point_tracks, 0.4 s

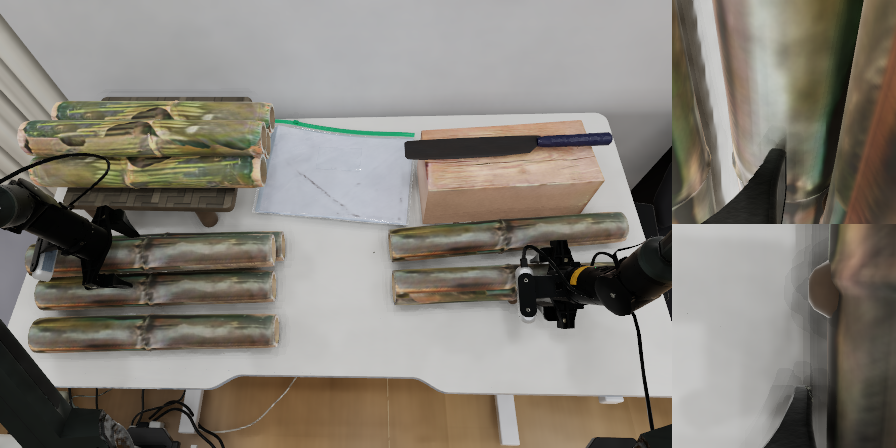R 366 105 853, -10 9 99, -4 -100 9, 70. L -383 65 868, 33 40 86, -5 -90 44, 92. Camera 855, -6 -48 -88
0: (579.7, 284.8, 0.735)
1: (541.1, 307.7, 0.849)
2: (537.1, 257.5, 0.857)
10: (74.7, 234.6, 0.766)
11: (131.3, 232.0, 0.893)
12: (122.6, 288.7, 0.844)

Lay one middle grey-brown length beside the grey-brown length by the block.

0: (580.0, 281.5, 0.737)
1: (542.3, 309.1, 0.852)
2: (537.4, 248.8, 0.860)
10: (77.9, 233.9, 0.767)
11: (132.3, 242.0, 0.884)
12: (127.4, 275.2, 0.856)
